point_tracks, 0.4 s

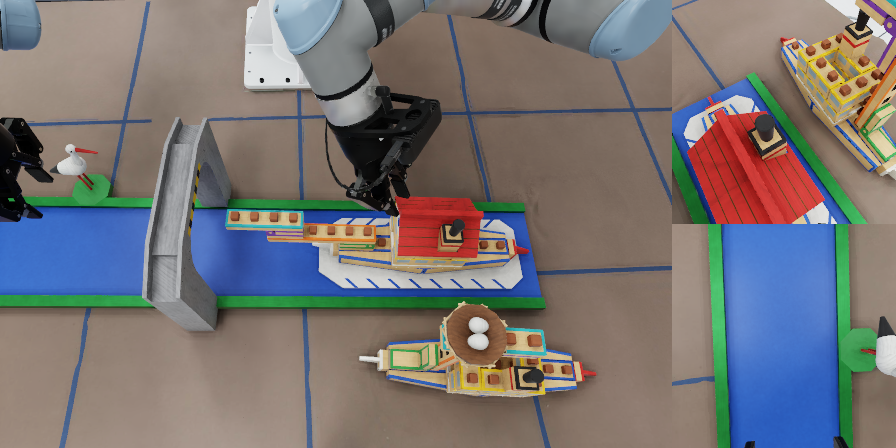R -436 -41 632, -4 42 91, 0 -91 42, 57. L 92 -35 653, 39 61 69, -53 76 -37, 34. Camera 791, 5 -42 -91
0: (-20.2, 148.8, 0.523)
1: (30.4, 219.7, 0.616)
2: (45.5, 173.3, 0.648)
10: (369.8, 141.6, 0.570)
11: (388.0, 214.0, 0.643)
12: (405.2, 187.6, 0.663)

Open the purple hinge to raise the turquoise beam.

0: (-20.2, 148.8, 0.523)
1: (30.3, 219.8, 0.616)
2: (45.4, 173.2, 0.648)
10: (367.2, 131.5, 0.599)
11: (353.5, 207.1, 0.666)
12: (387.3, 200.5, 0.673)
